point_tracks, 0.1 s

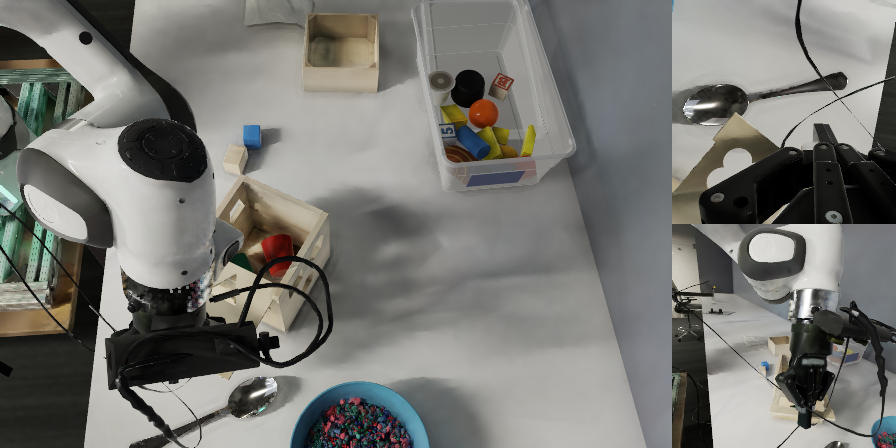R -195 175 739, -17 69 71, -94 9 -32, 0. Camera 884, 0 -46 -89
0: (170.4, 312.0, 0.654)
1: (181.1, 369.9, 0.742)
2: (163.8, 372.7, 0.736)

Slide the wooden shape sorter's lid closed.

0: (171.1, 314.4, 0.663)
1: (183.3, 373.6, 0.748)
2: (166.0, 376.7, 0.742)
